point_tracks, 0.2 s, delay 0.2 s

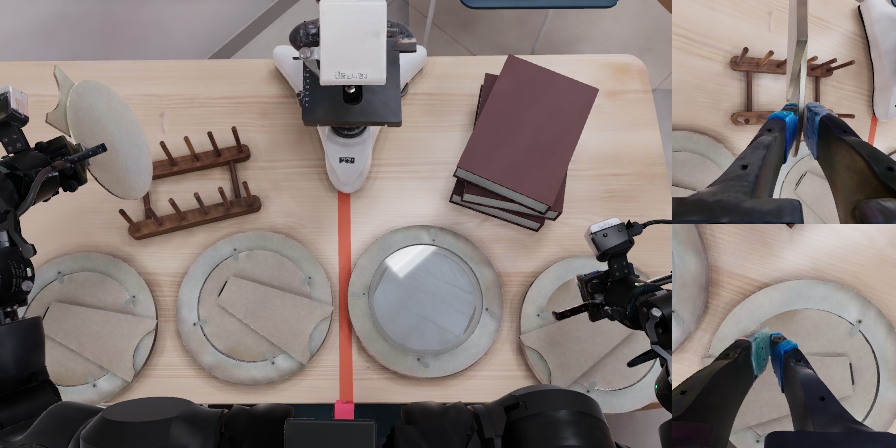R 344 79 903, -14 -12 98, 95 -30 10, 0. L -320 -87 820, 16 -34 93, 91 -30 -27, 3. Camera 998, -1 -34 -94
0: (634.4, 300.8, 0.785)
1: (576.8, 283.0, 0.902)
2: (589.9, 278.5, 0.904)
10: (24.7, 181.5, 0.709)
11: (90.0, 152.3, 0.817)
12: (75.1, 158.4, 0.823)

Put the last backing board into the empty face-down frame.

10: (42.3, 196.7, 0.712)
11: (107.0, 156.3, 0.813)
12: (93.2, 157.5, 0.819)
